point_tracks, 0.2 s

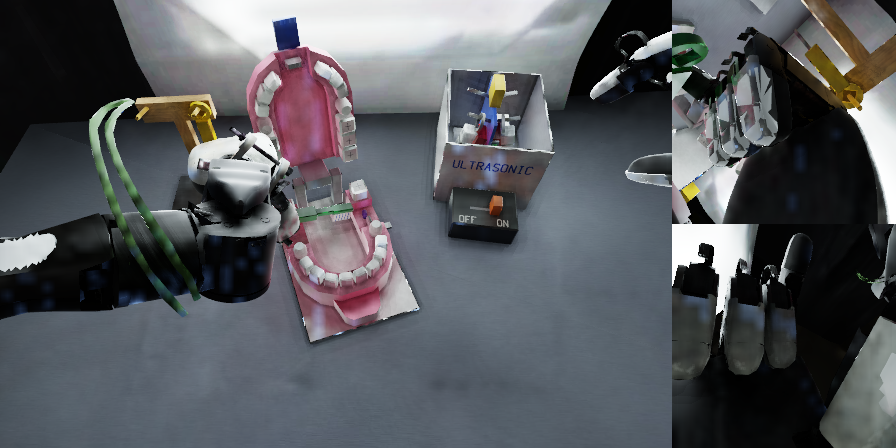R 247 -82 354, -85 41 33, 47 88 11, 54, tips 37 112 71, 39 34 79, 25 72 4, 39 72 -9, 54 69 -26. L -74 -5 538, 60 25 76, -37 -76 54, 14, tips 32 -89 67, 31 -50 67, 17 -69 6, 32 -69 -7, 46 -70 -20. Camera 485, -5 -59 -81
0: (801.8, 49.3, 0.314)
1: (611.6, 87.6, 0.350)
2: (645.7, 166.2, 0.358)
3: (0.037, 0.112, 0.071)
4: (0.039, 0.034, 0.079)
5: (0.025, 0.072, 0.004)
6: (0.039, 0.072, -0.009)
7: (0.054, 0.069, -0.026)
10: (199.3, 191.8, 0.446)
11: (274.8, 210.4, 0.547)
12: (282.8, 230.5, 0.528)
13: (0.032, -0.089, 0.067)
14: (0.031, -0.050, 0.067)
15: (0.017, -0.069, 0.006)
16: (0.032, -0.069, -0.007)
17: (0.046, -0.070, -0.020)

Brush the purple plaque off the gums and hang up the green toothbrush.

0: (801.7, 49.4, 0.314)
1: (610.2, 84.6, 0.350)
2: (646.8, 169.0, 0.358)
3: (0.038, 0.111, 0.071)
10: (222.1, 186.3, 0.447)
11: (297.8, 210.1, 0.541)
12: (302.6, 221.7, 0.529)
13: (0.031, -0.089, 0.067)
